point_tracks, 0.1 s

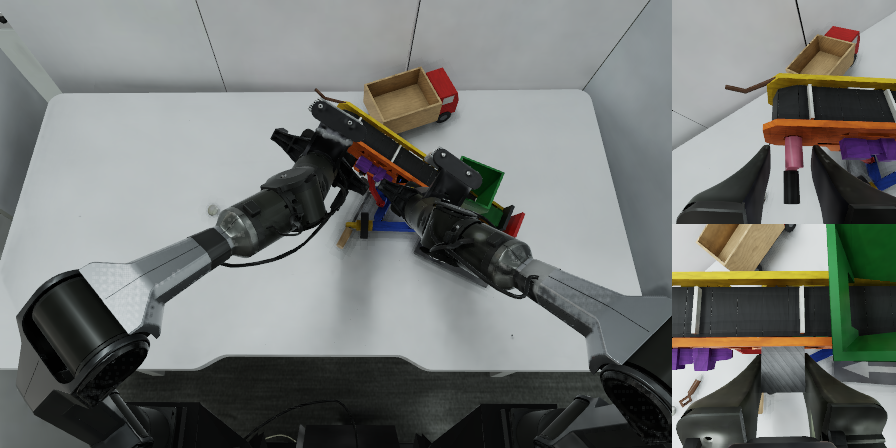R 126 -37 784, -5 -22 97, 84 52 16, 30. L -9 -121 752, 16 -42 89, 85 51 9, 34. Camera 847, -2 -40 -92
0: (430.1, 216.3, 0.667)
1: (400.4, 193.3, 0.780)
2: (425.1, 209.3, 0.788)
10: (315.2, 171.4, 0.644)
11: (345.2, 156.3, 0.754)
12: (315.6, 138.1, 0.750)

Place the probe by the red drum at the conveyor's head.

0: (430.1, 216.2, 0.667)
1: (407.8, 198.0, 0.782)
2: (417.7, 204.5, 0.785)
10: (301.4, 177.7, 0.613)
11: (332.2, 165.7, 0.726)
12: (302.4, 145.1, 0.721)
